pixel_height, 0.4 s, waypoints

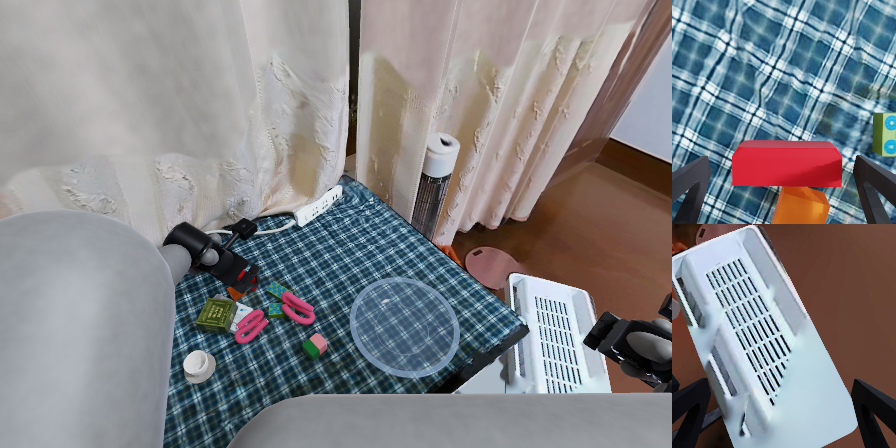R 505 574 250, 45 79 43, 70 0 -72, 89. L -234 646 476, 22 91 34, 84 0 -55, 89. Base. Camera 681, -1 71 71, 100 1 0

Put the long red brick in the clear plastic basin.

R630352108499500501500 L243277023500500500499 B500500500
